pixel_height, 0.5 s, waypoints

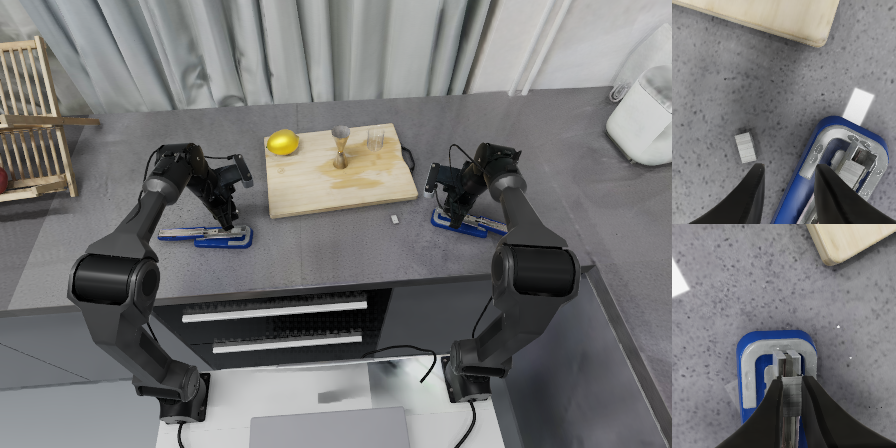R 262 730 540, -11 96 24, 31 -20 93, 11. L -249 716 520, 14 97 19, 42 11 -90, 26. Camera 781, -1 83 56, 100 1 0

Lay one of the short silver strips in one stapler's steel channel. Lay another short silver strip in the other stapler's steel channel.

R448210046498500501489 L229204056502476496502
